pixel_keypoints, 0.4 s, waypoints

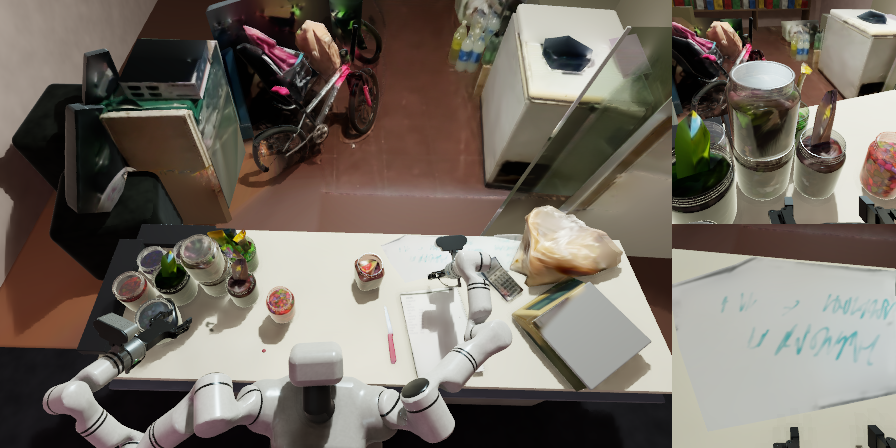R 374 189 1397, -5 27 96, 99 -9 7, 61. L -446 264 1099, 34 -29 89, 92 31 -25, 62. Camera 1302, 1 -56 -83

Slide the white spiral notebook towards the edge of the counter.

R615585505591593504616589505
